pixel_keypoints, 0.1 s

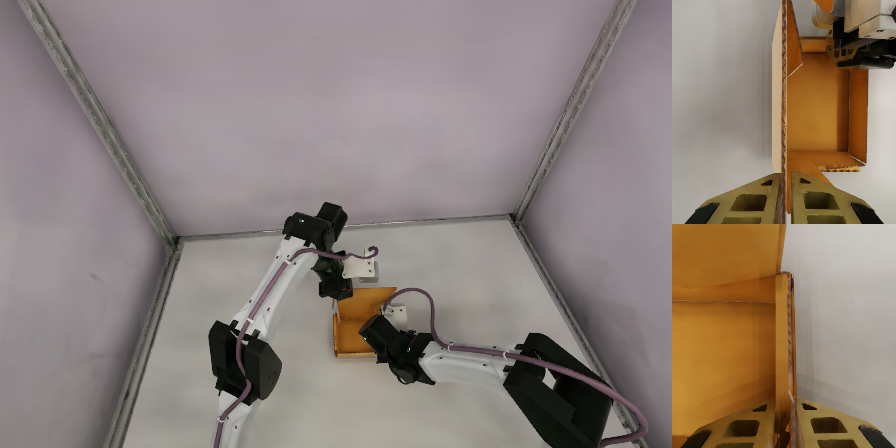R 142 289 882, 5 7 100, 100 -8 -4, 6. L 27 159 820, 40 62 67, 4 72 -69, 1. Camera 884, -3 -68 -73

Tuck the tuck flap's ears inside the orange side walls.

R563692498553670498560670498 L490560500512605503511597497
